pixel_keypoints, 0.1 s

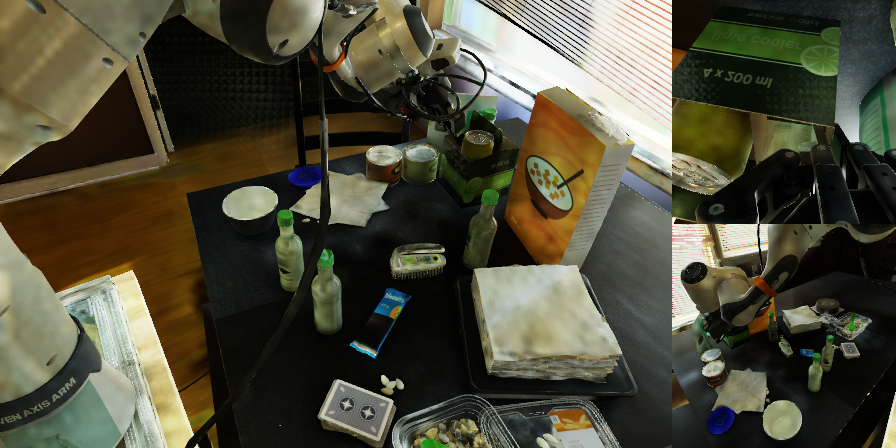R 260 -183 952, 56 64 52, -29 -43 85, 8. Camera 623, -3 -76 -65

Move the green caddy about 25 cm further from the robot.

R597320522626386525620381519
